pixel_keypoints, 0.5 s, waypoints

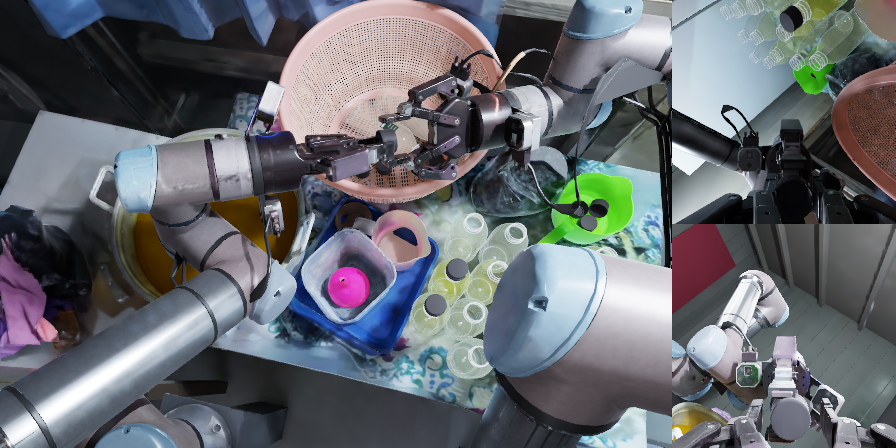R 69 -110 621, -96 21 -20, -11 -90 -42, 52. L 58 -100 622, 96 -17 22, -27 -39 88, 32. Camera 928, -10 -31 -95

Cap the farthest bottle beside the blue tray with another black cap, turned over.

R634352498553392484551357511 L455405499541384477546389522
